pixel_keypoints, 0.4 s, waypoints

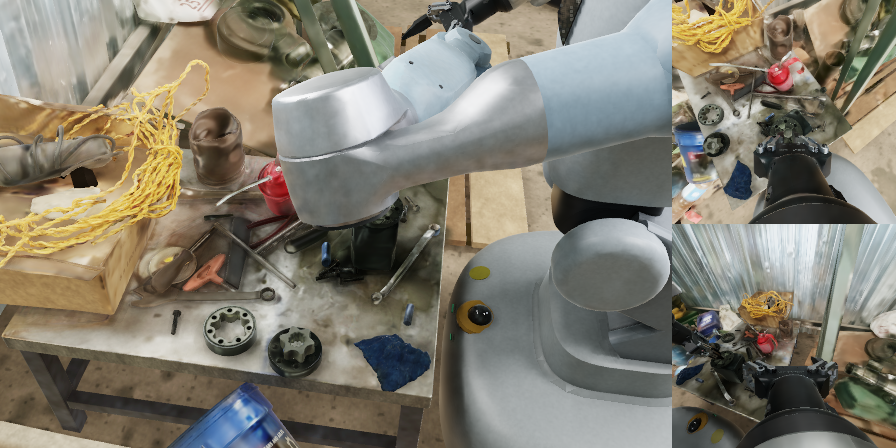R 124 -298 1219, -81 48 33, -12 -70 71, 104. L 70 -43 1108, -26 51 82, 65 -53 53, 21. Camera 891, 0 -71 -70

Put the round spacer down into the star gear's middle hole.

L560388470542452469530465475
